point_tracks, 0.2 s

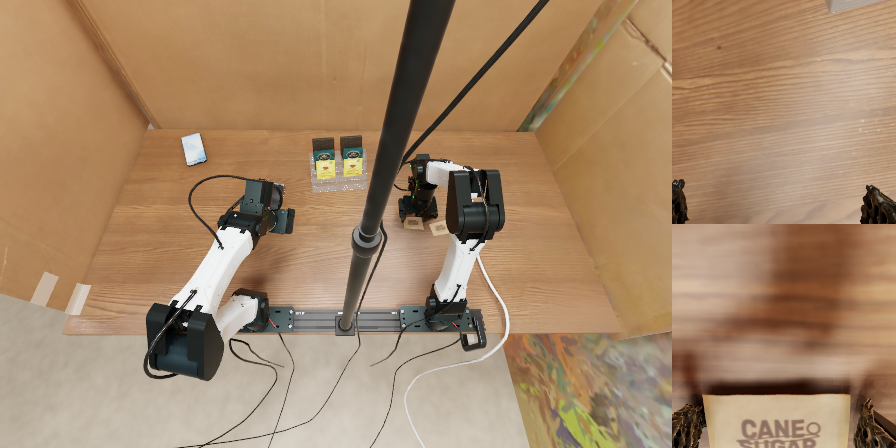R 264 -18 1019, 3 54 84, 100 2 -5, 64. L -173 -22 863, 9 -10 99, 99 16 -7, 76. Camera 899, 1 -48 -88
0: (420.8, 197.2, 0.918)
1: (401.0, 218.6, 1.021)
2: (425.9, 218.9, 1.017)
10: (262.3, 220.1, 0.744)
11: (292.3, 218.9, 0.859)
12: (259.9, 213.8, 0.866)

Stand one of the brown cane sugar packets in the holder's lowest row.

0: (422.7, 189.9, 0.896)
1: (402.2, 210.5, 1.003)
2: (426.5, 210.8, 1.000)
10: (262.4, 220.1, 0.744)
11: (292.4, 219.0, 0.859)
12: (259.9, 213.8, 0.866)
